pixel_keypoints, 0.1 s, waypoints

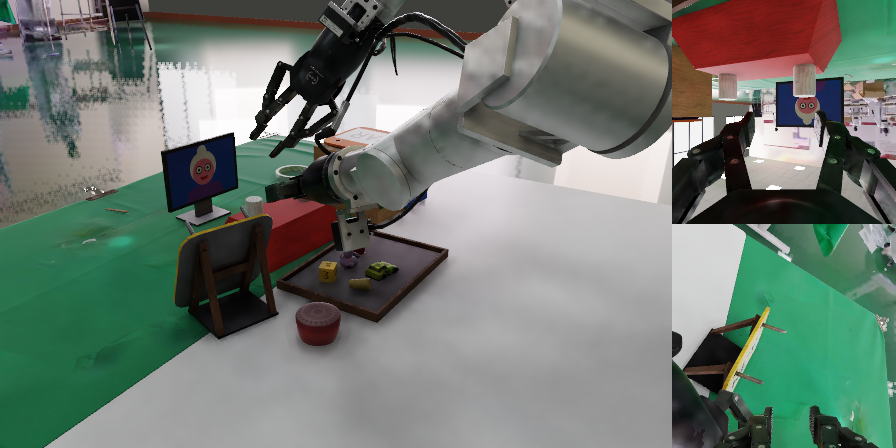R -101 -124 906, -63 74 23, -74 -67 10, 34. L -81 -54 1015, -44 5 90, -88 19 -44, 57. Camera 501, 0 -91 -40

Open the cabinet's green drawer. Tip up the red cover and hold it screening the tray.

R497274529464385534435350526 L464440520415459516459447518
